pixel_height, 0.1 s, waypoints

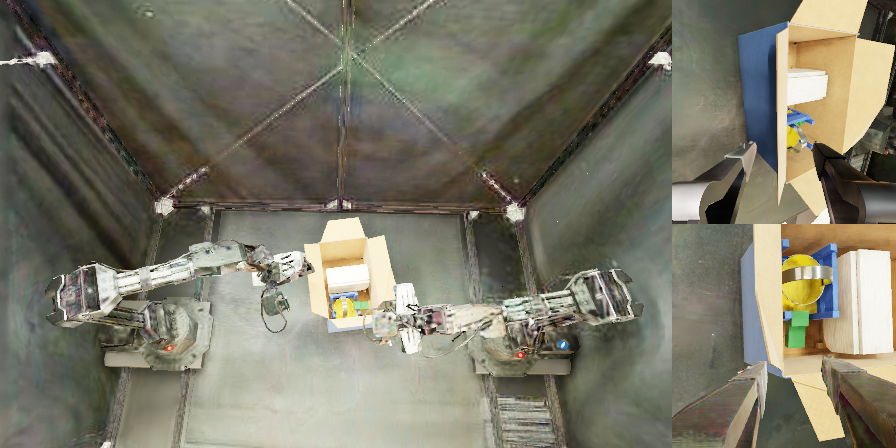R 126 994 241, -53 81 23, -13 -35 93, 27. L -71 1008 353, 56 82 9, 82 -57 11, 49. Camera 1239, 1 90 44, 100 -1 0

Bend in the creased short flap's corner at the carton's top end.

R383319241503492501501 L303274231500500500501
